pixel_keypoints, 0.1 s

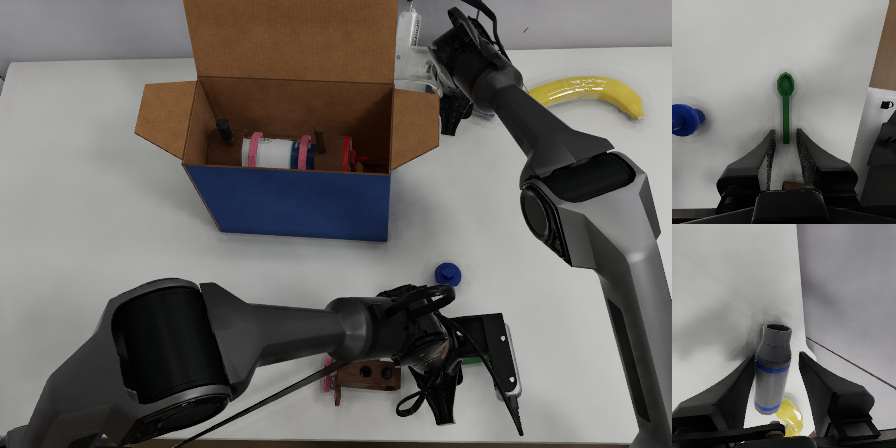R 181 -206 973, 16 -2 99, 17 -98 -4, 54. L 138 179 829, 30 35 89, 13 90 -41, 27. Camera 851, -5 -40 -92

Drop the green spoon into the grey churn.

R620273506613332504621270506 L593678499612728501606684497
